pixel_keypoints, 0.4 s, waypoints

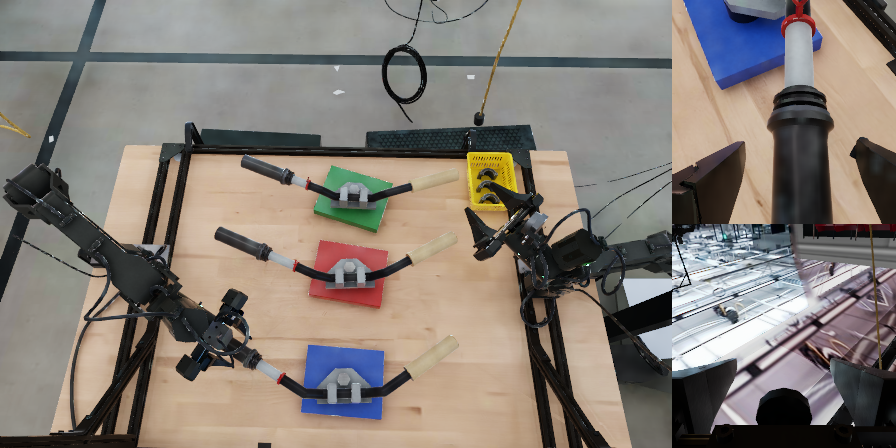R 291 -48 885, -68 -73 9, -71 61 -35, 80. L -195 251 888, 57 60 56, -50 80 -35, 57. Camera 1036, -1 -41 -91

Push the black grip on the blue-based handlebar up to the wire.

R688530500660442500630487500 L361646520395712520415666518
